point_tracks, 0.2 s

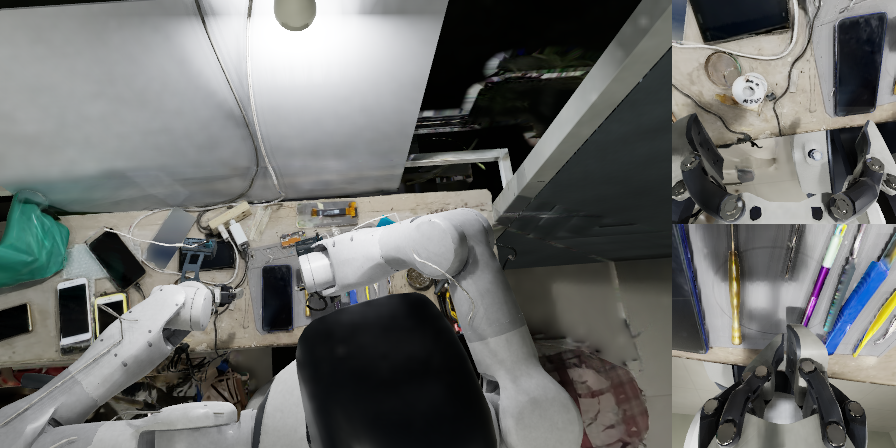R -20 167 1337, 0 31 95, 96 -27 9, 0. L -274 148 1233, 3 -2 100, 100 6 -3, 126. Camera 1364, -1 -32 -95
0: (327.1, 282.8, 1.223)
1: (323.7, 294.0, 1.336)
2: (331.6, 291.7, 1.338)
10: (198.8, 298.3, 1.113)
11: (246.0, 292.1, 1.231)
12: (181.6, 288.2, 1.235)

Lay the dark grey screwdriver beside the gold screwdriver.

0: (332.4, 273.5, 1.230)
1: (325.8, 286.6, 1.343)
2: (340.1, 282.8, 1.345)
10: (198.7, 298.2, 1.113)
11: (246.0, 292.0, 1.231)
12: (181.4, 288.1, 1.235)
